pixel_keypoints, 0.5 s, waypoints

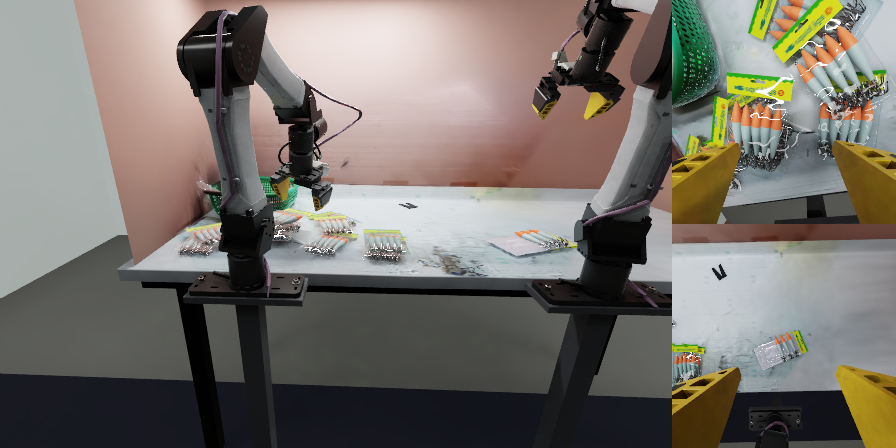R 520 -249 735, 4 68 73, 100 0 -5, 94. L -90 -59 832, -6 82 57, 89 31 -34, 93. Camera 329, 0 -94 -33

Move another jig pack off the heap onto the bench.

R757253500 L445394514467468507433448525
